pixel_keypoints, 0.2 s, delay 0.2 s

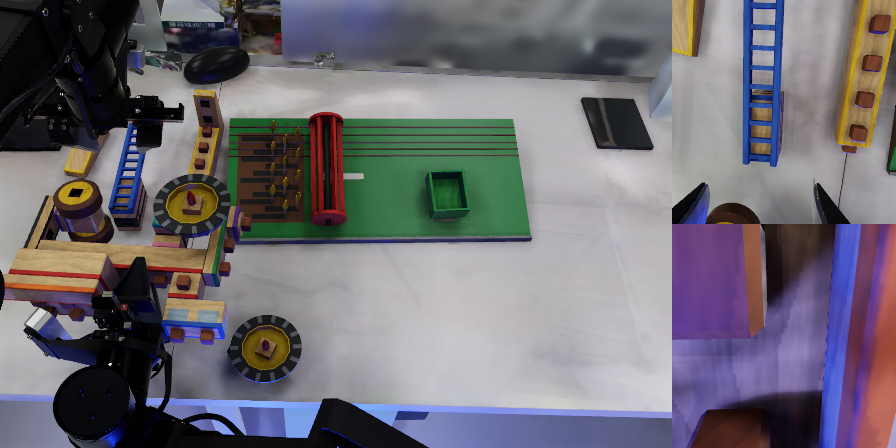R -218 57 668, -1 -82 57, 2 -57 -82, 31. L -269 -95 726, -13 35 93, 99 1 13, 51. Camera 701, 4 -57 -82

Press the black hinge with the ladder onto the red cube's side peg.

R289727500312581481308567519 L257327593315405574258404582
